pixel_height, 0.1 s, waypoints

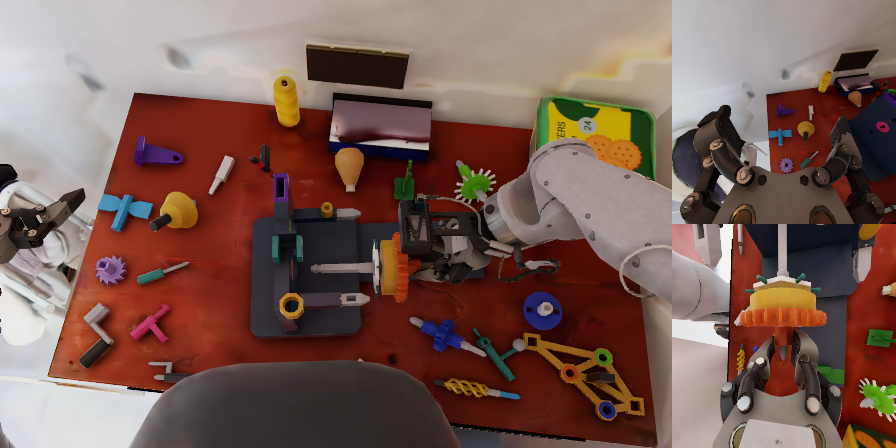R 123 719 215, -60 78 -15, 0 19 98, 23. L -372 558 284, 24 27 93, 97 3 -26, 121. Camera 852, 0 93 37, 100 0 0

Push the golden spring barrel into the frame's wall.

R413267134499501499477
